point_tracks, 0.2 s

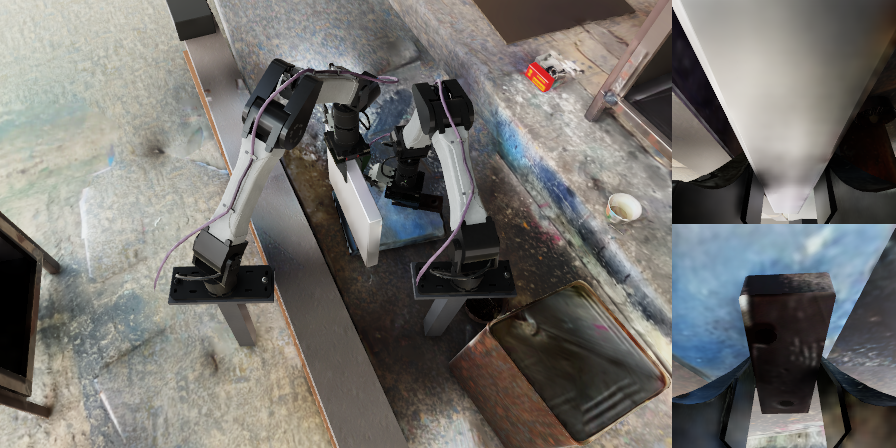R 234 -73 1404, 4 49 87, 23 -85 47, 47. L 39 -122 1164, 2 58 82, 94 -28 17, 33. Camera 1296, 3 -50 -86
0: (419.4, 175.9, 1.300)
1: (413.0, 208.9, 1.388)
2: (416.4, 190.2, 1.420)
10: (351.9, 139.0, 1.066)
11: (361.7, 171.4, 1.169)
12: (341.6, 177.1, 1.159)

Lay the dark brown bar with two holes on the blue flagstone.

0: (419.2, 176.2, 1.304)
1: (413.9, 202.9, 1.403)
2: (415.1, 196.3, 1.414)
10: (351.8, 139.0, 1.066)
11: (355.4, 173.1, 1.166)
12: (347.8, 175.3, 1.162)
